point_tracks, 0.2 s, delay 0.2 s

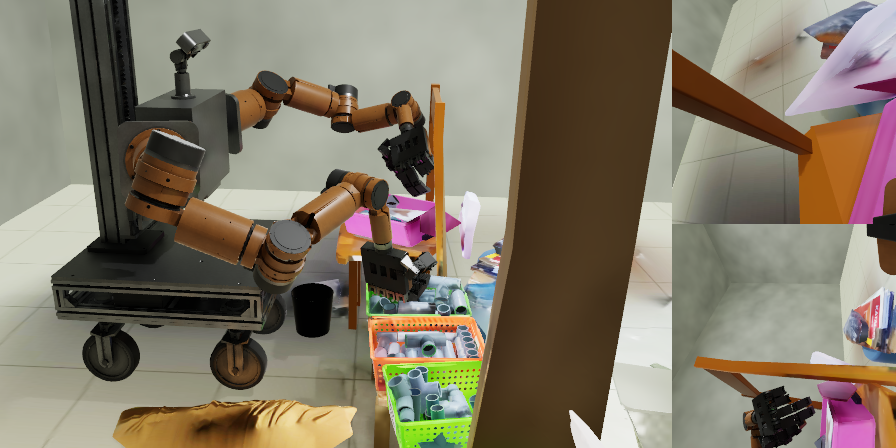R 243 116 1758, 76 -34 56, 34 -53 -78, 57, tips -94 -72 150, -108 -130 153, -84 -149 151, -37 -90 42, -19 -109 35. L 266 -132 2204, 34 64 68, 55 46 -70, 57, tips -96 73 150, -108 132 156, -83 148 151, -37 90 43, -18 109 35. Camera 973, 0 -94 -34
0: (394.7, 284.3, 1.691)
1: (419.9, 273.7, 1.788)
2: (432.5, 260.0, 1.728)
3: (-0.094, -0.072, 0.150)
4: (-0.108, -0.130, 0.153)
5: (-0.084, -0.149, 0.151)
6: (-0.037, -0.090, 0.042)
7: (-0.019, -0.109, 0.035)
10: (405.0, 159.8, 2.122)
11: (421.8, 189.8, 2.177)
12: (407.6, 180.4, 2.231)
13: (-0.096, 0.073, 0.150)
14: (-0.108, 0.132, 0.156)
15: (-0.083, 0.148, 0.151)
16: (-0.037, 0.090, 0.043)
17: (-0.018, 0.109, 0.035)

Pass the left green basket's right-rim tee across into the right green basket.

0: (386.6, 274.5, 1.752)
1: (425.9, 274.2, 1.806)
2: (433.8, 278.7, 1.731)
4: (-0.107, -0.130, 0.153)
5: (-0.085, -0.149, 0.150)
6: (-0.037, -0.091, 0.042)
10: (405.1, 159.8, 2.122)
11: (421.9, 189.7, 2.177)
12: (407.7, 180.4, 2.231)
